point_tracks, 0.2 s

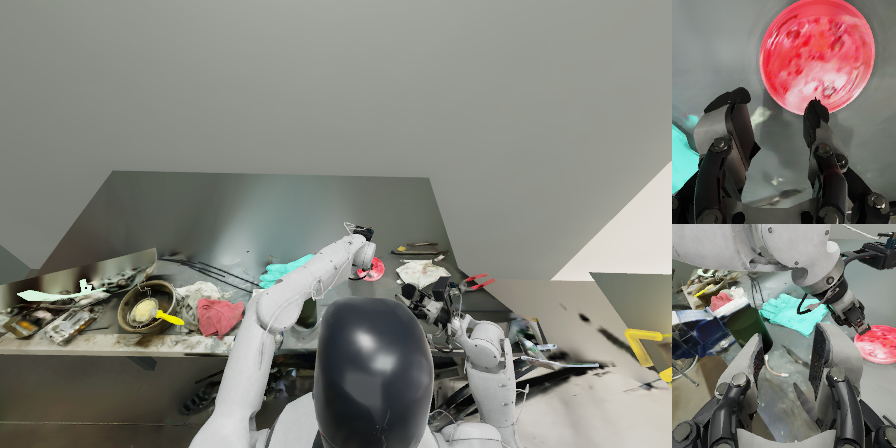R 188 197 908, -80 -46 39, 57 -41 71, 37. L 89 156 1176, 11 29 95, 95 26 -19, 39. Camera 1047, 2 -66 -75
0: (440.4, 316.5, 0.862)
1: (397.1, 298.4, 0.888)
2: (405.7, 287.2, 0.929)
10: (358.4, 260.0, 1.062)
11: (367.5, 268.3, 1.170)
12: (352.4, 263.7, 1.182)

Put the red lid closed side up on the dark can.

0: (440.3, 316.5, 0.862)
1: (397.1, 298.3, 0.888)
2: (405.6, 287.3, 0.929)
10: (358.5, 255.5, 1.072)
11: (367.3, 260.8, 1.184)
12: (351.5, 257.7, 1.192)
